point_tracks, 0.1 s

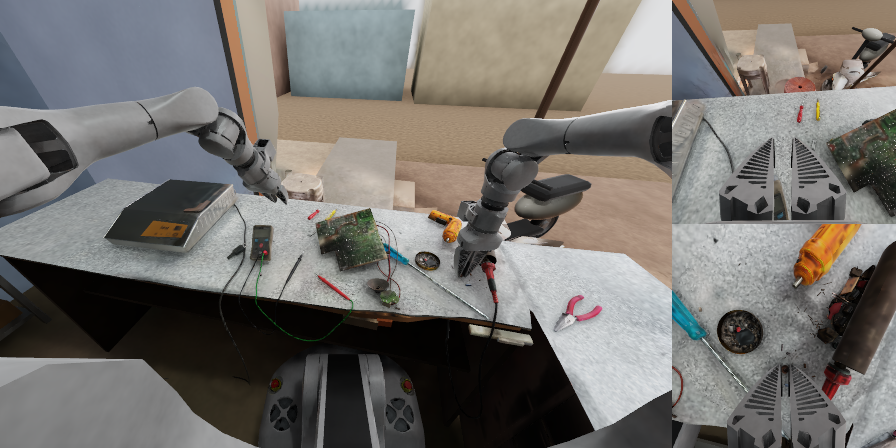R 379 145 741, -1 81 59, 100 -4 7, 12. L -189 -82 828, 15 33 93, 96 16 -21, 31. Base. Camera 573, 1 -81 -59
0: (475.5, 241.8, 0.670)
1: (456.8, 272.5, 0.740)
2: (466.9, 271.9, 0.743)
10: (265.2, 182.3, 0.717)
11: (287.0, 200.7, 0.823)
12: (273.1, 198.6, 0.834)
base: (0.000, 0.000, 0.000)

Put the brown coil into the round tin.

0: (477.5, 236.0, 0.659)
1: (459.1, 267.7, 0.729)
2: (467.8, 267.2, 0.731)
10: (265.3, 182.3, 0.717)
11: (287.2, 200.8, 0.823)
12: (272.9, 198.6, 0.834)
base: (0.000, 0.000, -0.001)
